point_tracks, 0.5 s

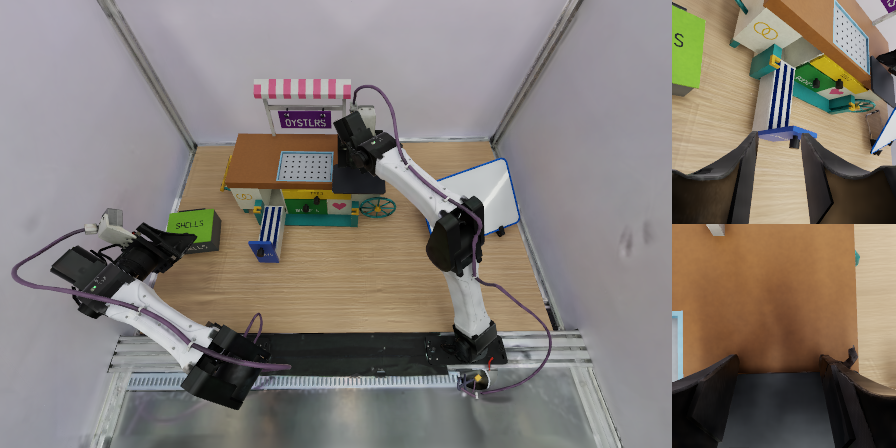R 70 -189 891, 7 -34 94, 100 2 -6, 69. L -350 36 704, 22 -62 75, 73 -41 -55, 34. Camera 863, -2 -51 -86
0: (360.2, 166.1, 0.779)
1: (344.7, 159.2, 0.894)
2: (375.2, 159.5, 0.888)
10: (149.9, 279.0, 0.614)
11: (190.3, 235.0, 0.690)
12: (179.7, 244.0, 0.719)

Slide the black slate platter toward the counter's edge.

0: (359.1, 161.4, 0.762)
1: (342.4, 151.3, 0.872)
2: (373.9, 151.0, 0.868)
10: (149.9, 279.0, 0.614)
11: (190.3, 235.1, 0.690)
12: (179.8, 244.0, 0.719)
